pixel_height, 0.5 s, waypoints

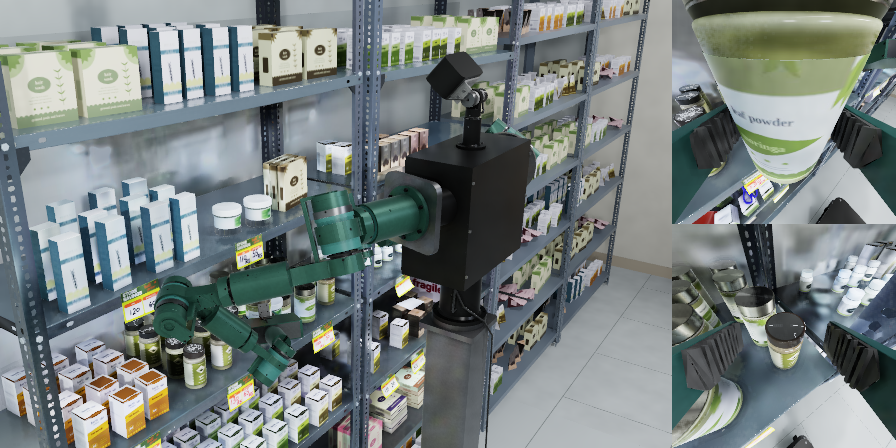R -16 898 2042, -33 49 80, 93 0 38, 71. L -199 846 1601, -29 25 92, 95 -1 31, 67. Camera 1041, 0 34 94, 100 0 0

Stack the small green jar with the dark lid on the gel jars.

R326273110500500500498 L260319195500500500486
